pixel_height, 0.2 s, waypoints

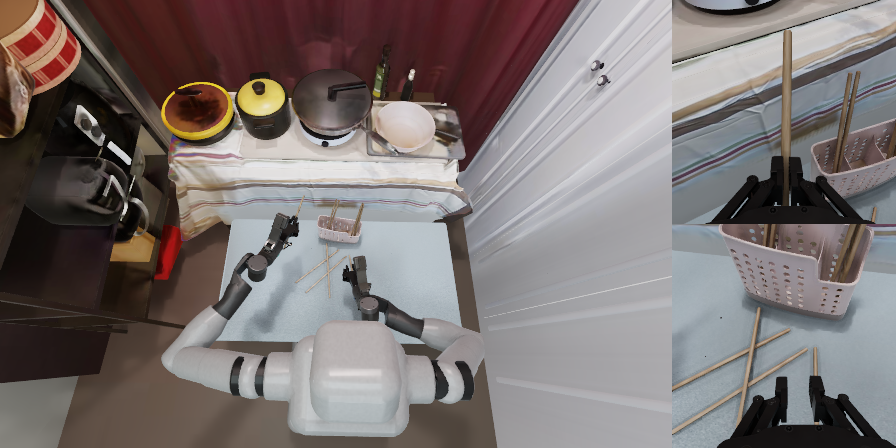R 79 1213 316, -19 63 75, 98 5 20, 18. L -136 1069 465, 38 38 84, 89 9 -44, 5. Camera 1390, 2 92 38, 100 -2 0

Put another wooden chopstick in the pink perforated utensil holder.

R351272114475502493501 L305206346522497490495
